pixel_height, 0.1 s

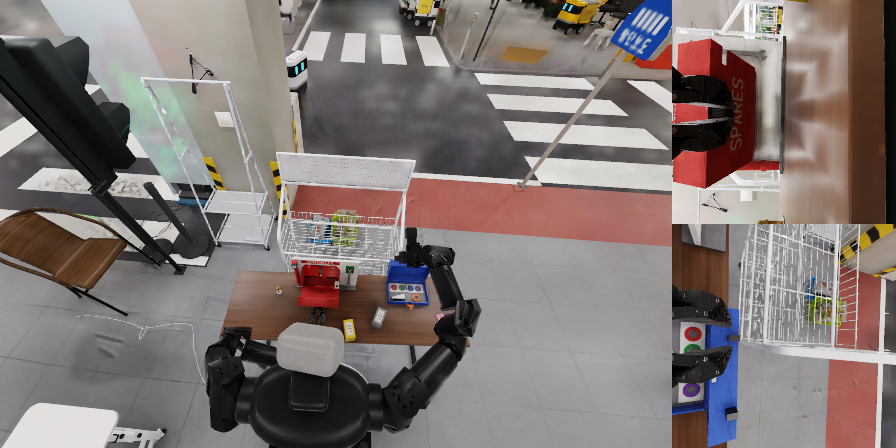R 341 1116 659, 1 89 46, 100 0 -2, 25. L -69 1219 445, 7 20 98, -100 1 7, 10. Camera 1357, 1 79 62, 100 -1 0

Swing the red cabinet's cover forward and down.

R401259240500500500502 L318311103513499500497
